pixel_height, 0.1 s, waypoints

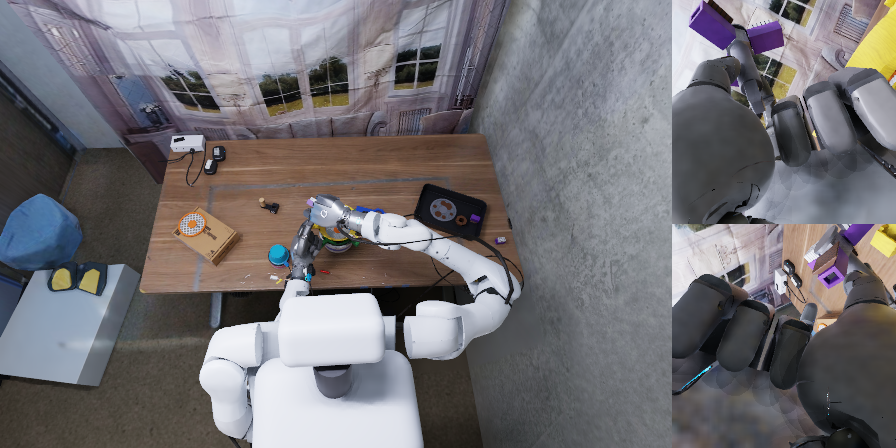R -58 999 555, -9 73 67, 89 37 -28, 36, tips -52 -144 231, -50 -190 233, -17 -148 130, 6 -146 128, 25 -145 122. L -86 1076 570, 62 -52 58, 0 74 67, 17, tips -75 152 217, -76 177 217, -37 148 124, -17 150 123, 3 155 118. Camera 1335, -1 89 46, 100 1 0

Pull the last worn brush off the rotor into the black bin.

R319212324500500500503t501498500i500500500m500500500r500500500 L313220259500500500483m500500500r500500500
